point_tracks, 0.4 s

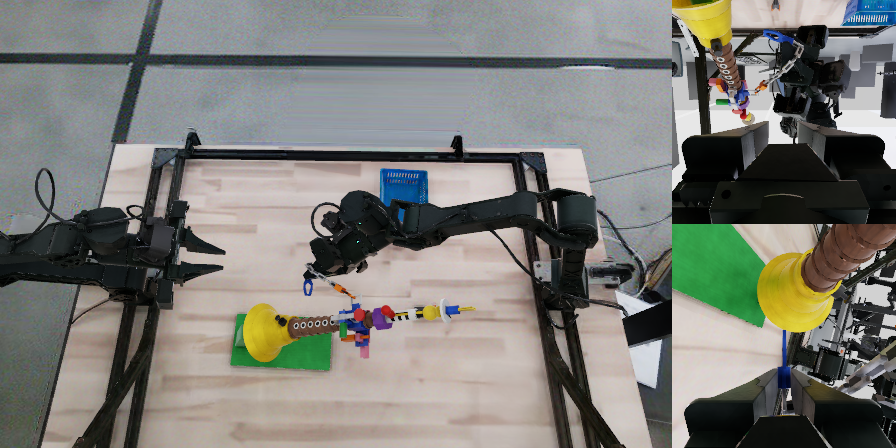R -49 101 937, -81 51 29, -40 -11 -91, 10. L -210 63 846, 97 12 20, 2 -91 41, 24. Camera 1045, 0 -42 -91
0: (361.5, 244.9, 0.901)
1: (314.6, 275.4, 0.951)
2: (307.6, 275.1, 0.923)
10: (146.3, 252.6, 0.822)
11: (219.0, 248.0, 0.855)
12: (215.9, 271.4, 0.837)

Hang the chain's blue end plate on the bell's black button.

0: (349.5, 248.9, 0.891)
1: (301.1, 282.0, 0.928)
2: (295.7, 279.7, 0.912)
10: (146.1, 252.6, 0.822)
11: (218.9, 247.6, 0.855)
12: (215.8, 271.6, 0.837)
